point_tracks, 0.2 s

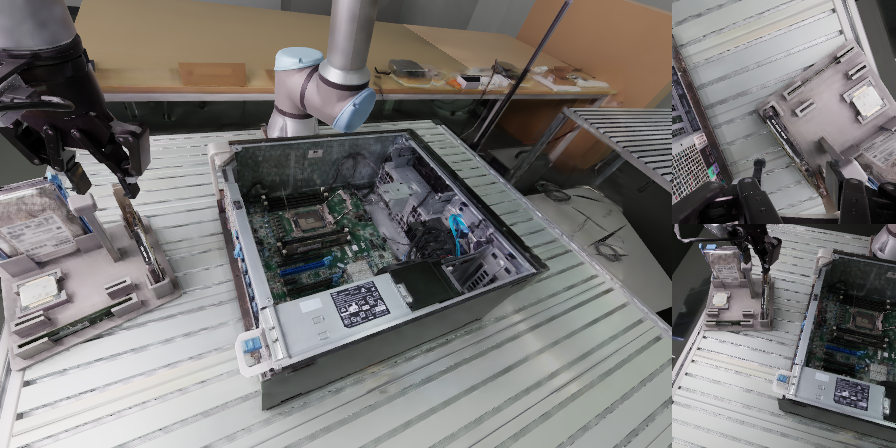R -296 -48 378, -17 66 73, -98 -8 -15, 54. Camera 500, 18 -66 -73
0: (58.8, 96.1, 0.291)
1: (138.5, 190.1, 0.384)
2: (75.2, 184.2, 0.372)

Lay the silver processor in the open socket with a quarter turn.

0: (24.8, 95.5, 0.280)
1: (116.4, 190.3, 0.376)
2: (47.6, 188.1, 0.360)
